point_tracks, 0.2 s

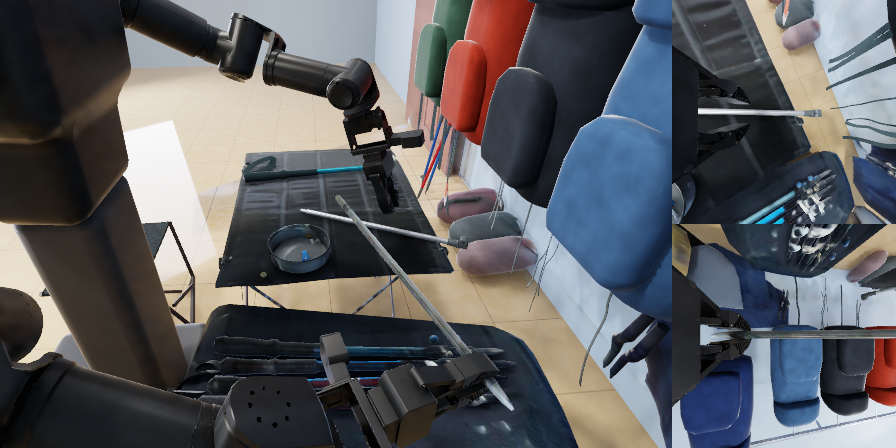R 191 189 513, 92 -22 32, 0 -83 -56, 13. L 145 -44 1047, 32 85 42, -37 52 -77, 36. Camera 627, 0 -83 -56
0: (403.7, 405.8, 0.475)
1: (482.6, 379.8, 0.522)
2: (487.9, 363.8, 0.504)
10: (378.8, 165.1, 0.997)
11: (388.6, 212.3, 1.026)
12: (394.2, 201.9, 1.069)

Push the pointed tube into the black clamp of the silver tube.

0: (403.7, 405.8, 0.475)
1: (483.5, 376.7, 0.519)
2: (486.7, 367.0, 0.508)
10: (379.1, 169.3, 1.003)
11: (388.8, 216.1, 1.032)
12: (394.3, 205.6, 1.075)
